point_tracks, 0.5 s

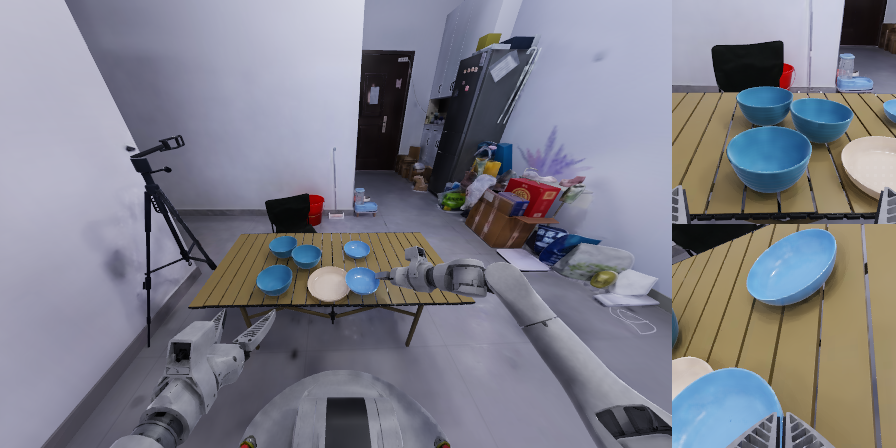R 169 209 747, -46 24 86, 87 31 38, 2. L -227 235 488, 2 -16 99, 100 0 -2, 119. Base. Camera 629, 0 -86 -50
0: (401.3, 276.5, 0.645)
1: (376.3, 275.9, 0.743)
2: (380.6, 277.0, 0.752)
10: (219.2, 353.4, 0.370)
11: (275.1, 314.7, 0.486)
12: (222.2, 314.1, 0.490)
base: (0.000, 0.000, 0.000)

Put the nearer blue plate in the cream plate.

0: (367.3, 271.0, 0.681)
1: (346.2, 273.6, 0.772)
2: (350.1, 274.1, 0.781)
10: (219.2, 353.4, 0.370)
11: (275.0, 314.7, 0.486)
12: (222.3, 314.2, 0.490)
